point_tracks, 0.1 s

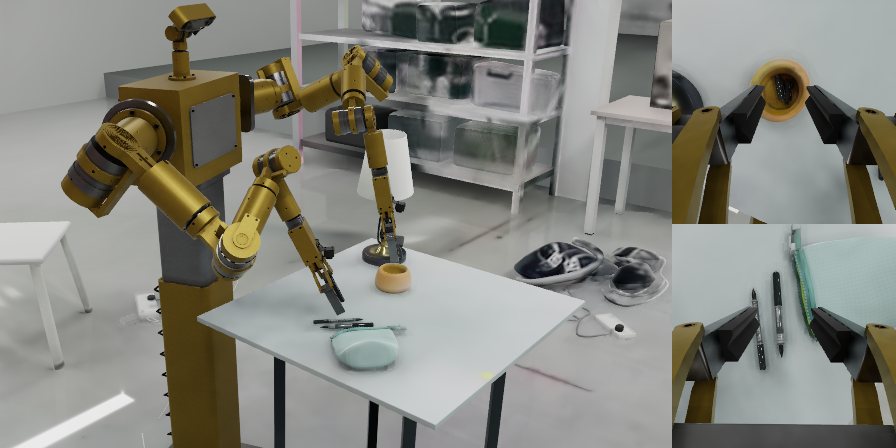R 8 194 1791, 45 86 23, 0 26 -97, 55. L 156 81 2005, 19 94 27, -7 29 -96, 43. Camera 862, 0 -94 -34
0: (316.5, 262.1, 1.764)
1: (339.3, 299.1, 1.828)
2: (339.5, 310.4, 1.755)
10: (386.7, 211.8, 1.973)
11: (394.3, 258.1, 1.975)
12: (394.1, 250.4, 2.035)

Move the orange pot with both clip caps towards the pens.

0: (317.0, 257.7, 1.762)
1: (339.9, 294.6, 1.827)
2: (340.2, 305.8, 1.754)
10: (386.6, 210.0, 1.971)
11: (394.3, 256.4, 1.972)
12: (394.1, 248.6, 2.034)
